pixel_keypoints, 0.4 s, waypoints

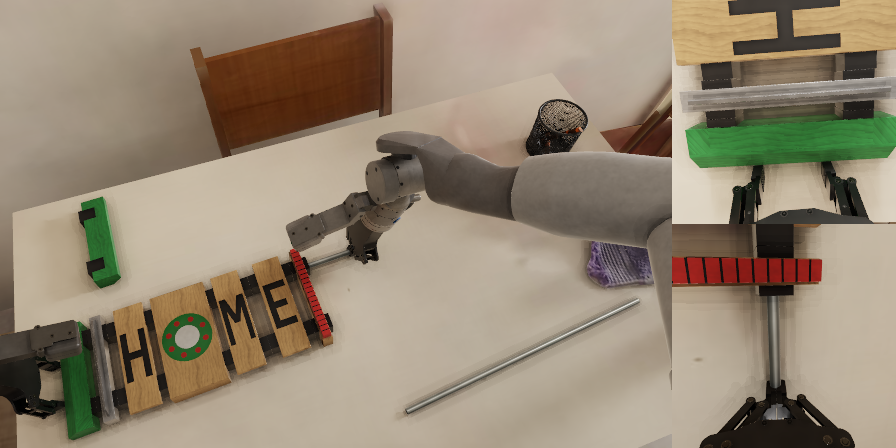R 29 48 913, -22 43 88, -36 -87 34, 0. L -425 243 783, 22 41 89, 36 81 -46, 55. Camera 811, 0 -53 -85

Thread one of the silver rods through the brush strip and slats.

R529499498512551498507536498 L156722500223779499217704501
